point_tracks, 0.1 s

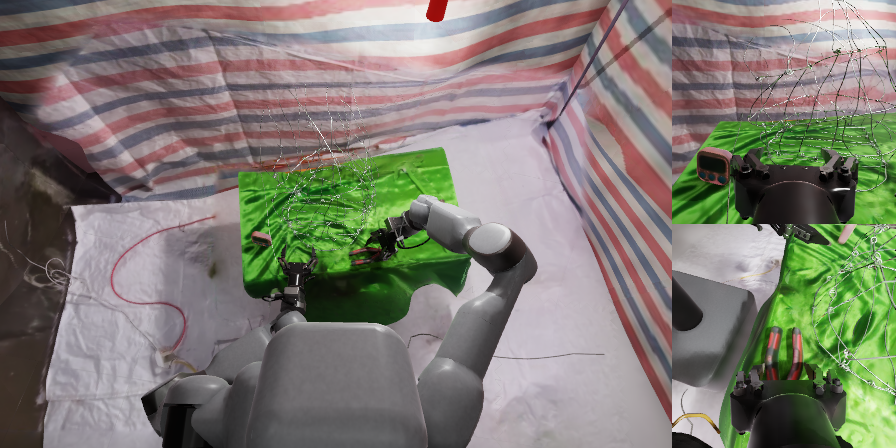R 119 105 1302, -50 48 72, -33 -87 36, 62. L -123 68 1239, 3 -79 61, 100 3 -1, 86. Camera 1264, 0 -38 -92
0: (389.9, 238.1, 1.216)
1: (373.6, 264.1, 1.288)
2: (365.3, 243.3, 1.317)
10: (296.4, 275.4, 1.166)
11: (315.4, 244.7, 1.239)
12: (284.0, 243.8, 1.240)

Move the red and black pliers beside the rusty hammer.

0: (389.0, 238.8, 1.224)
1: (371.1, 260.1, 1.301)
2: (366.3, 248.5, 1.318)
10: (296.3, 275.4, 1.166)
11: (315.6, 244.7, 1.239)
12: (283.8, 243.8, 1.240)
